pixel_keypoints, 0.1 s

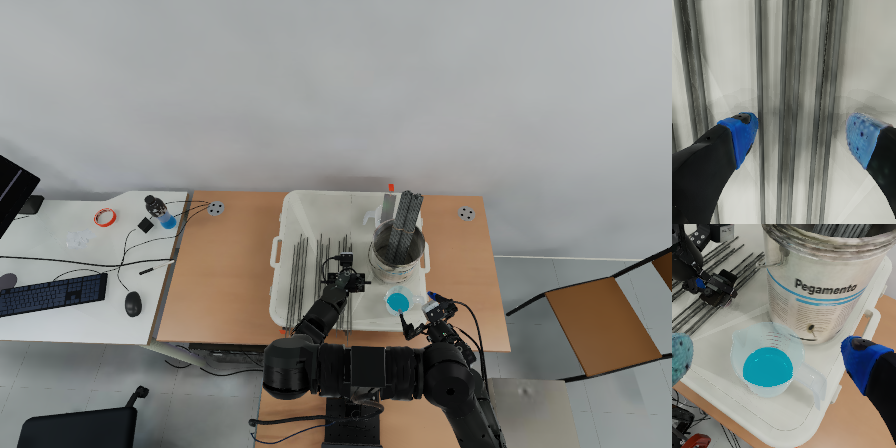R 230 229 1060, -41 -53 74, 87 -47 15, 93. L 34 205 1282, 1 15 99, 100 3 -2, 57. Camera 1240, -1 -47 -88

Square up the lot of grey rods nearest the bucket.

L510588500518588500501588500
